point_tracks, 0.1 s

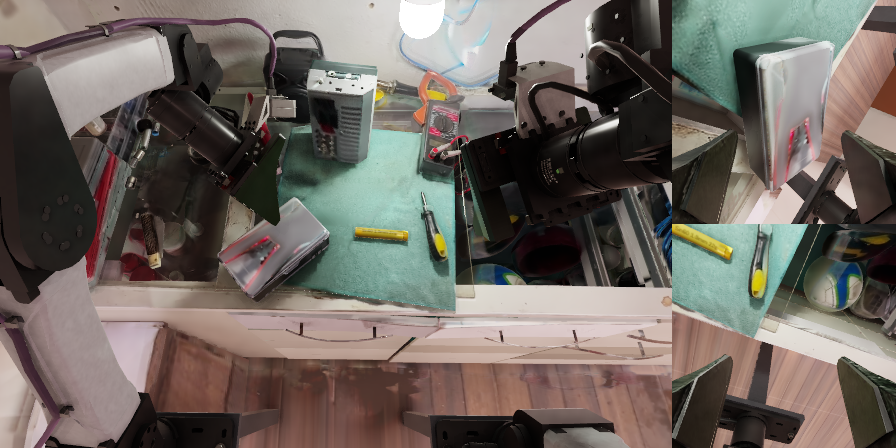R 208 -14 433, -11 4 99, 95 -30 12, 86. L -108 -25 552, 66 54 52, 48 23 -85, 86. Camera 567, -2 -43 -90
0: (597.1, 200.8, 0.314)
1: (472.7, 225.4, 0.427)
2: (553.5, 198.2, 0.439)
10: (194.3, 156.3, 0.489)
11: (275.9, 214.9, 0.507)
12: (253.1, 201.2, 0.597)

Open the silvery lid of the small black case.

0: (597.2, 200.6, 0.314)
1: (472.5, 225.4, 0.426)
2: (553.8, 198.0, 0.439)
10: (193.5, 155.4, 0.478)
11: (276.1, 216.4, 0.490)
12: (253.5, 205.2, 0.582)
